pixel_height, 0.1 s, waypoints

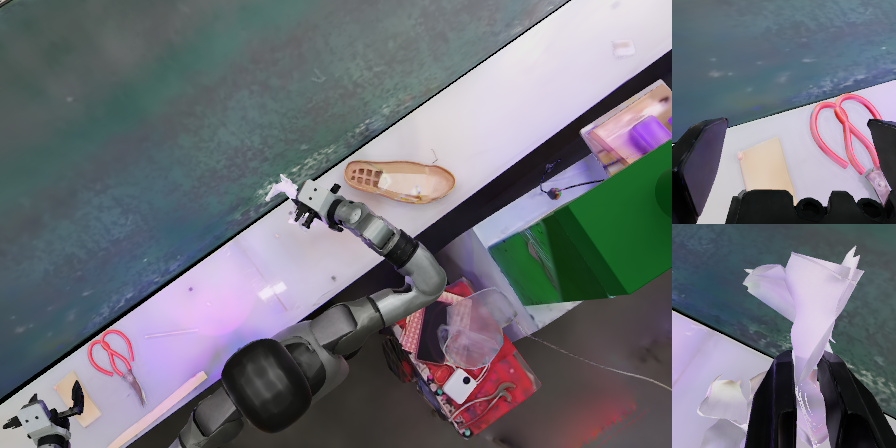R -80 1295 260, -72 58 37, 46 1 89, 13. L -571 1325 -139, -23 60 77, 96 -1 29, 81. Camera 1468, 0 99 15, 100 0 0

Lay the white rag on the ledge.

R275211165500481503487 L056392142500500500500
